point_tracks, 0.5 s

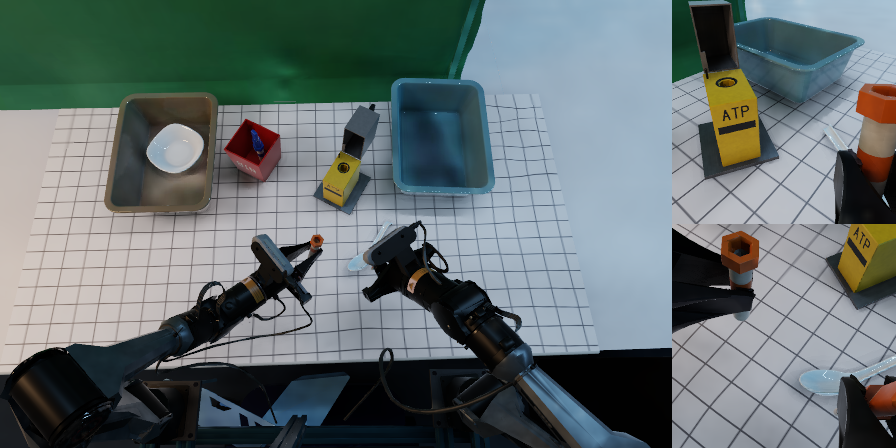R 76 60 728, -44 -26 86, 80 -55 24, 15. L -44 50 758, 74 -50 44, 64 73 -24, 16. Camera 878, 1 -33 -94
0: (417.4, 281.8, 0.625)
1: (369.8, 262.0, 0.724)
2: (384.6, 251.1, 0.732)
10: (261.3, 286.0, 0.705)
11: (318.8, 257.2, 0.754)
12: (307.2, 243.3, 0.762)

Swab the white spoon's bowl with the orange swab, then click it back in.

0: (421.7, 289.0, 0.635)
1: (378.5, 263.4, 0.736)
2: (387.0, 257.4, 0.740)
10: (260.8, 286.9, 0.709)
11: (315.3, 255.6, 0.762)
12: (308.9, 247.9, 0.766)
